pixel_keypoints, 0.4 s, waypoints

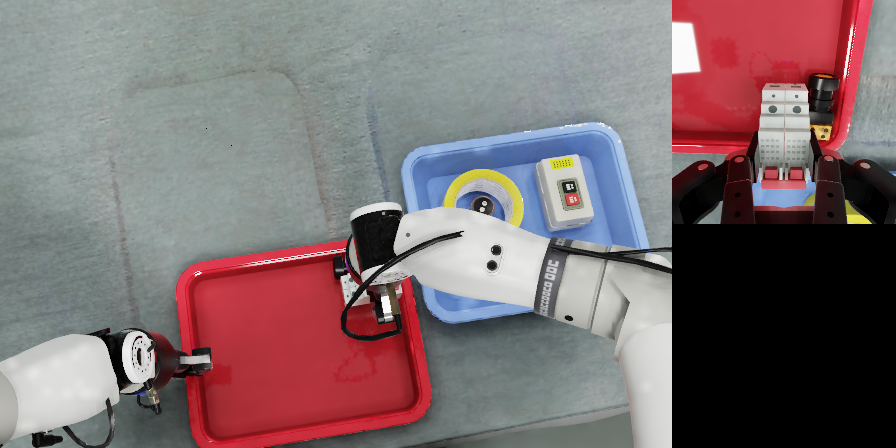R 50 75 1084, 0 28 96, -18 -94 27, 39. L -197 195 1119, 26 23 94, 96 -16 -22, 18. Camera 1159, 0 -26 -96

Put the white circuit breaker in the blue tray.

R679514489661561495657539485 L312707500361715502347718498
